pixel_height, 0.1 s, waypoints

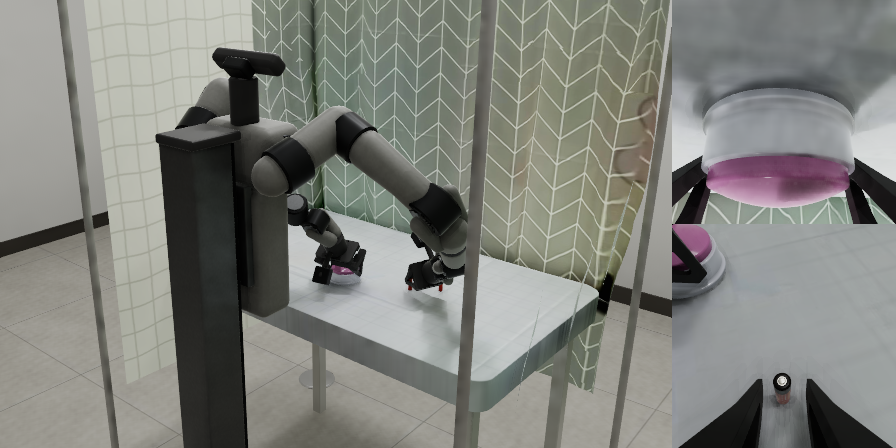R 195 789 1753, -43 53 73, 87 1 50, 28. L 26 795 1831, 27 84 47, -87 0 49, 79. Camera 824, 0 34 94, 100 0 0

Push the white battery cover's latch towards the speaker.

R417277049501499499501 L346266038499500501487
